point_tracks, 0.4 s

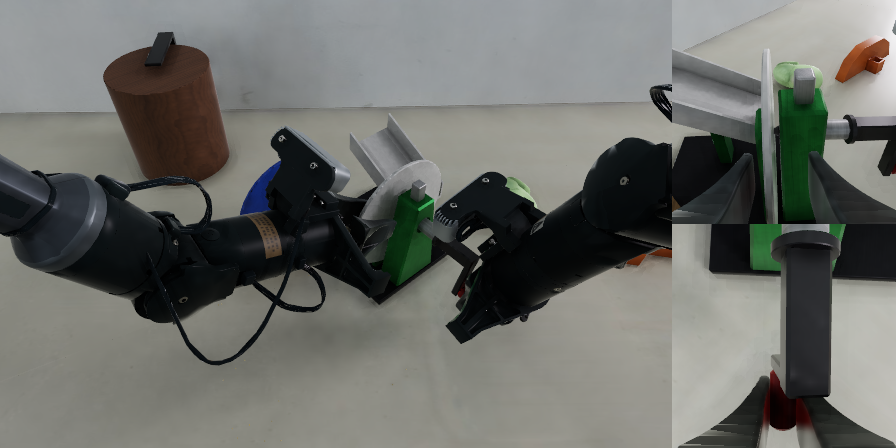R 145 80 478, -24 45 86, 75 -48 46, 13. L 38 -5 476, 74 -16 65, 62 55 -56, 29. Camera 451, -1 -69 -72
0: (548.2, 256.6, 0.375)
1: (464.6, 309.9, 0.471)
2: (483.8, 292.4, 0.486)
10: (277.8, 241.0, 0.397)
11: (388.8, 232.9, 0.462)
12: (357.6, 207.0, 0.489)

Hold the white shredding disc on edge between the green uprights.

0: (548.5, 249.5, 0.376)
1: (467.8, 297.5, 0.476)
2: (479.9, 287.5, 0.485)
10: (277.8, 241.0, 0.397)
11: (389.2, 233.2, 0.462)
12: (357.3, 206.7, 0.490)
